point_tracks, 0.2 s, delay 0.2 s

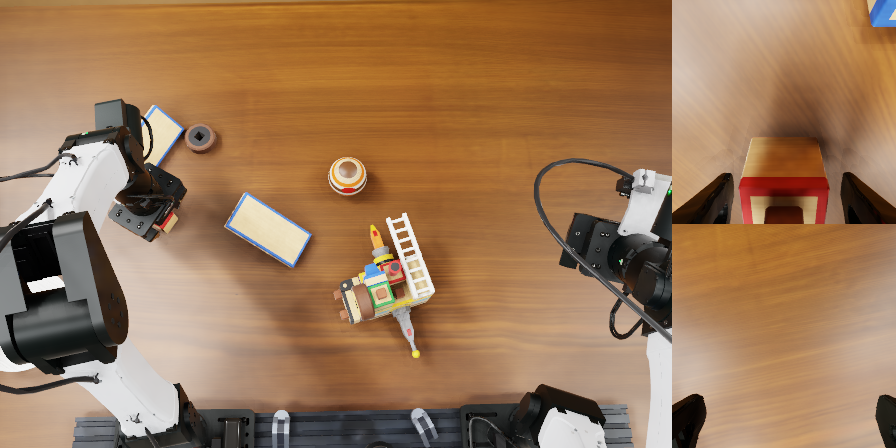R 348 21 736, 11 -19 97, 97 22 -7, 85. L -281 -10 928, 2 31 95, 50 -82 26, 53. Camera 903, 0 -31 -95
0: (643.6, 264.4, 0.619)
1: (564.5, 231.2, 0.740)
2: (646.3, 249.3, 0.733)
10: (137.8, 191.0, 0.814)
11: (176.2, 199.7, 0.937)
12: (150.2, 236.4, 0.919)

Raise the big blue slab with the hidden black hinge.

0: (643.6, 264.4, 0.619)
1: (564.3, 231.2, 0.740)
2: (646.7, 249.4, 0.733)
10: (137.6, 190.3, 0.812)
11: (175.1, 198.8, 0.936)
12: (148.6, 235.9, 0.917)
